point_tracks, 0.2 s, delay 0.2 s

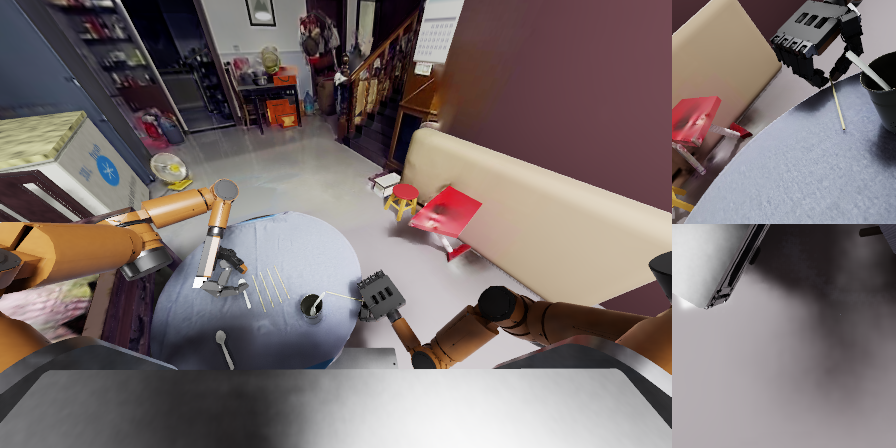R 130 324 816, -1 61 79, -19 78 -60, 5, tips -95 -84 138, -82 -93 137, -51 -99 131, -37 -90 43, -19 -109 35. L -324 190 661, 70 35 62, 26 68 -68, 42, tips -97 76 148, -97 118 152, -74 135 147, -37 91 42, -18 109 35. Base. Camera 805, 0 -71 -71
0: (370.3, 289.3, 0.722)
1: (366.2, 295.8, 0.824)
2: (365.7, 301.6, 0.809)
3: (-0.095, -0.084, 0.138)
4: (-0.082, -0.093, 0.137)
5: (-0.051, -0.099, 0.131)
6: (-0.037, -0.090, 0.043)
7: (-0.019, -0.109, 0.035)
10: (205.3, 271.4, 0.586)
11: (243.2, 286.2, 0.640)
12: (244.5, 270.7, 0.682)
13: (-0.097, 0.076, 0.148)
14: (-0.097, 0.118, 0.152)
15: (-0.074, 0.135, 0.147)
16: (-0.037, 0.091, 0.042)
17: (-0.018, 0.109, 0.035)
base: (0.000, 0.000, 0.000)

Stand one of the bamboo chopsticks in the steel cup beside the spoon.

0: (370.3, 289.1, 0.722)
1: (366.2, 296.1, 0.823)
2: (365.8, 300.8, 0.811)
3: (-0.099, -0.087, 0.134)
4: (-0.085, -0.095, 0.132)
5: (-0.043, -0.075, 0.097)
6: (-0.037, -0.091, 0.042)
10: (205.3, 271.4, 0.586)
11: (243.2, 286.1, 0.640)
12: (244.5, 270.8, 0.682)
13: (-0.097, 0.077, 0.147)
15: (-0.075, 0.136, 0.147)
17: (-0.019, 0.109, 0.035)
